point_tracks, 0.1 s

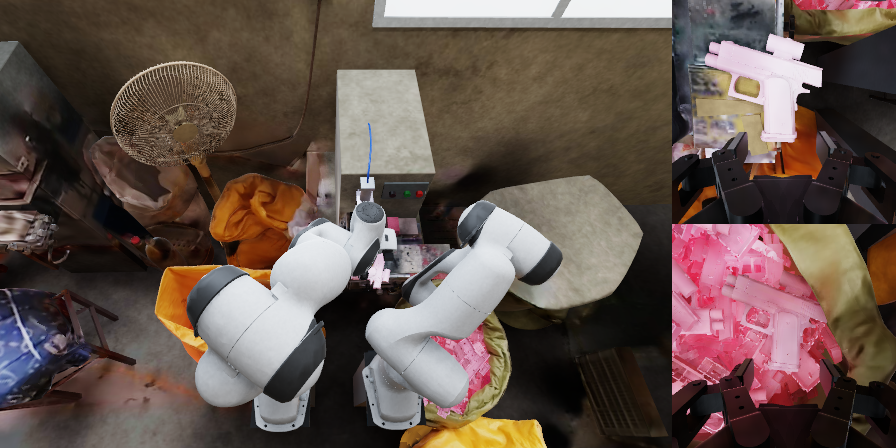R 368 356 1330, -5 54 84, -91 -38 19, 60. L 79 131 1121, -1 49 87, 4 87 -49, 62. Camera 1146, 2 -48 -88
0: (443.1, 307.3, 1.229)
1: (443.7, 322.8, 1.322)
2: (423.5, 313.8, 1.337)
10: (363.5, 249.0, 1.017)
11: (361.7, 277.2, 1.101)
12: (359.8, 253.3, 1.141)

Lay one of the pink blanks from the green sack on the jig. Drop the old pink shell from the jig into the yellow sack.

0: (441.4, 308.9, 1.242)
1: (441.8, 324.6, 1.334)
2: (422.1, 314.5, 1.352)
10: (364.7, 249.9, 1.024)
11: (362.7, 277.8, 1.109)
12: (360.7, 254.0, 1.149)
